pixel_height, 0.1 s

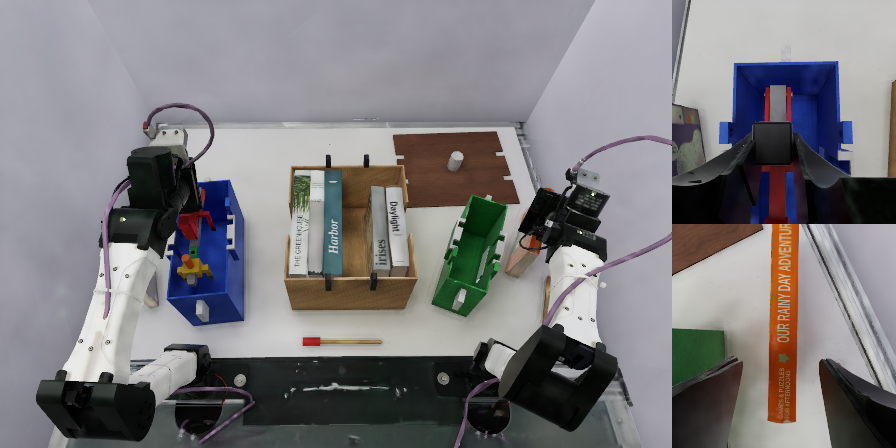R 466 777 457, 33 65 69, 91 -1 -42, 56. L -300 678 482, -11 55 83, 99 3 11, 24. Camera 944, 0 86 51, 100 0 0

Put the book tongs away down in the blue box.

R546227167500500500499 L195198232506501499476
